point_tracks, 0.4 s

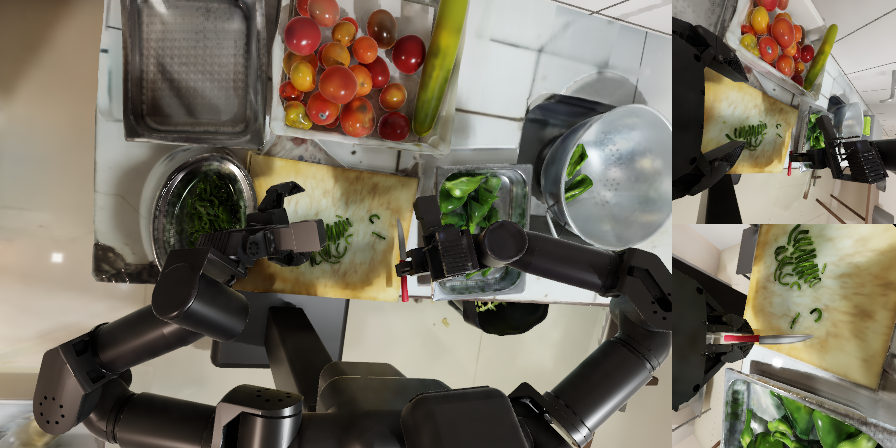R 167 112 1085, -21 26 94, 96 -11 24, 15. L -56 -14 894, 42 -22 88, 16 97 16, 103. Camera 1195, 25 11 -96
0: (424.7, 261.3, 0.972)
1: (398.5, 271.1, 1.081)
2: (411.9, 269.2, 1.090)
10: (275.1, 230.6, 0.788)
11: (313.1, 246.6, 0.904)
12: (302.4, 186.2, 0.884)

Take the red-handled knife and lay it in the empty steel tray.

0: (417.9, 249.4, 0.935)
1: (390.0, 257.8, 1.043)
2: (397.8, 259.3, 1.048)
10: (275.2, 230.6, 0.788)
11: (313.1, 246.6, 0.904)
12: (302.4, 186.2, 0.884)
